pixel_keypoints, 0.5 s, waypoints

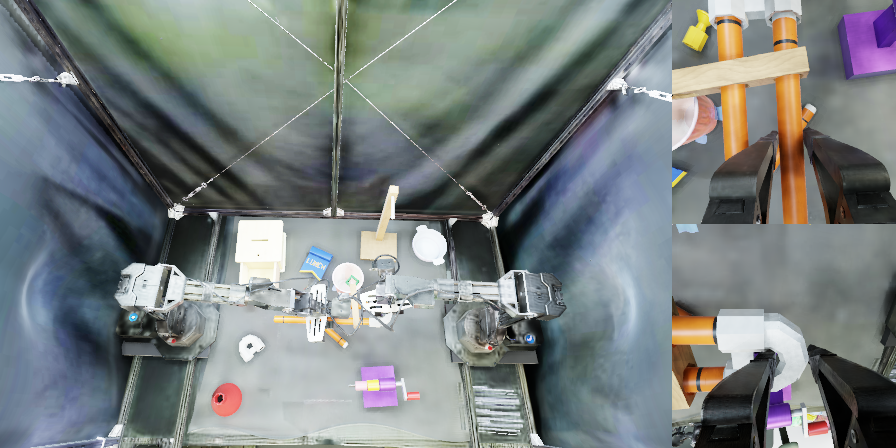R 148 253 1042, 9 46 88, 99 -9 -5, 21. L -1 277 1042, 54 42 73, -5 88 -47, 20. Camera 1225, 3 -45 -89

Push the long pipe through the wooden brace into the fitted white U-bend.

R553614499546632499553631501 L478630504501649509502639500
